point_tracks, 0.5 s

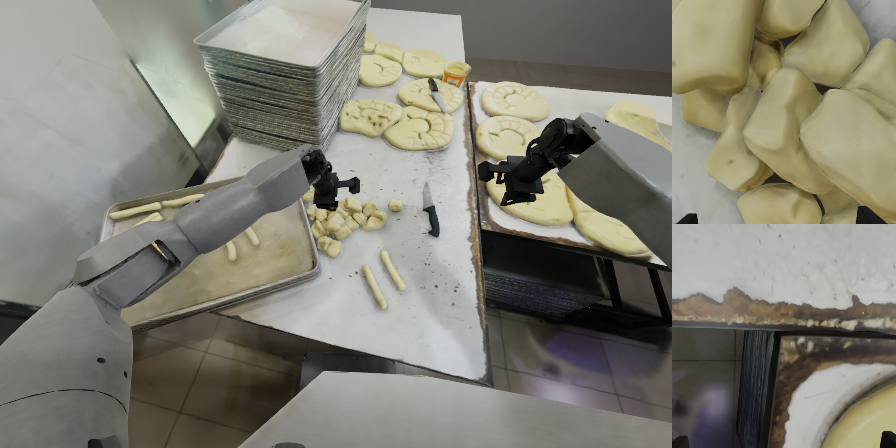R 460 -87 643, 6 38 92, 12 -92 38, 66. L -10 -74 778, 25 39 89, -6 92 -38, 56. Base. Head 2 60. Camera 765, 0 -50 -87
0: (534.8, 165.5, 0.532)
1: (505.4, 206.2, 0.627)
2: (500.9, 179.1, 0.659)
10: (321.8, 182.1, 0.672)
11: (332.2, 212.0, 0.764)
12: (333.6, 191.8, 0.793)
base: (0.000, 0.000, 0.000)
head: (0.043, 1.054)

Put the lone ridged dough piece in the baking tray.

0: (534.6, 165.5, 0.532)
1: (505.4, 206.4, 0.627)
2: (500.8, 179.0, 0.659)
10: (307.2, 172.0, 0.691)
11: (322.1, 200.4, 0.785)
12: (316.5, 182.1, 0.816)
head: (0.040, 1.054)
